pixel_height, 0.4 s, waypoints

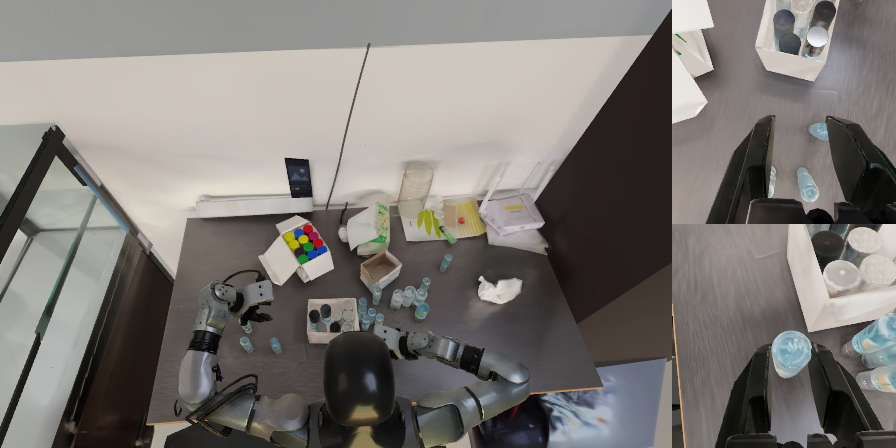R 88 999 289, -73 67 14, 21 2 98, 22. L -176 899 352, 56 82 11, 21 -1 -98, 34. Camera 1092, 0 82 57, 100 0 0

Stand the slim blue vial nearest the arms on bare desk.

R394347100502493502489 L268311194500500500501
